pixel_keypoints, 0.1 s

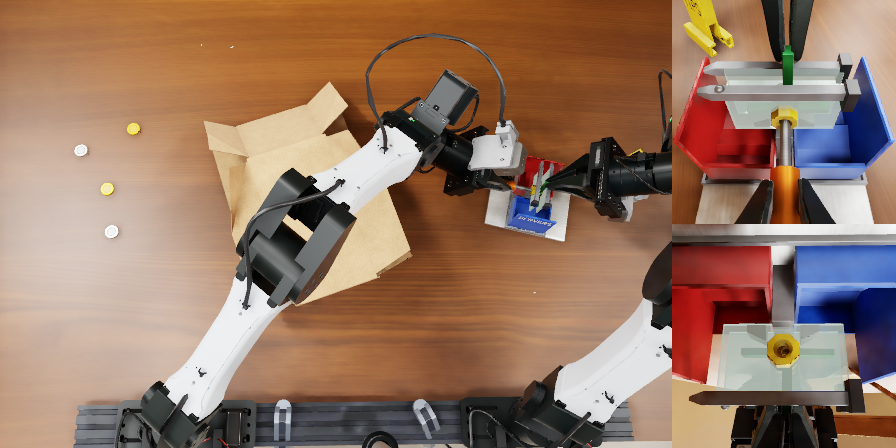R 334 -61 863, -71 6 71, -24 92 -31, 5. L 267 -67 903, 83 36 42, -25 92 -29, 14. Camera 896, 0 -30 -95

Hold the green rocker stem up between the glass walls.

R802427498718431498717448500 L618394499672451499675427497
